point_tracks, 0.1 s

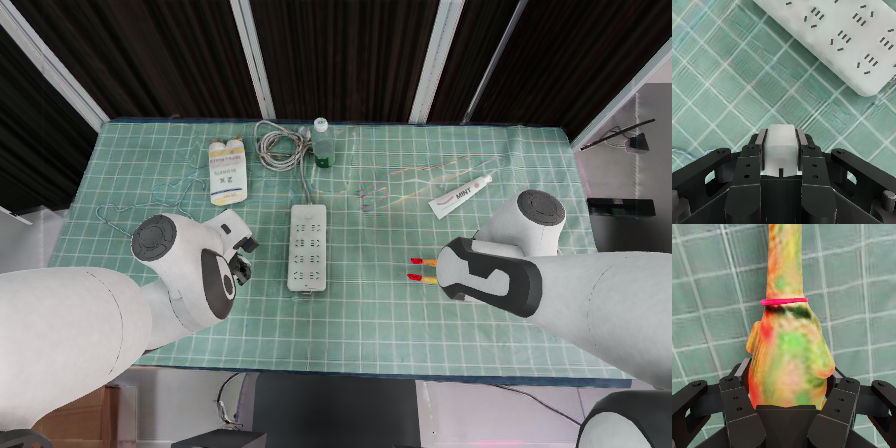R 304 111 845, 0 42 91, -21 89 -41, 56. L -217 86 832, 12 21 97, 67 71 -23, 24. Camera 884, -2 -41 -91
0: (488.5, 254.4, 0.736)
1: (469.8, 256.9, 0.861)
2: (467.8, 288.3, 0.830)
10: (217.2, 255.7, 0.716)
11: (245.9, 269.5, 0.827)
12: (234.1, 255.1, 0.837)

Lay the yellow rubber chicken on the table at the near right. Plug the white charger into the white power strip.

0: (500.2, 275.3, 0.714)
1: (478.9, 282.5, 0.831)
2: (479.6, 298.7, 0.816)
10: (224.1, 255.6, 0.701)
11: (248.6, 268.1, 0.814)
12: (244.1, 260.6, 0.819)
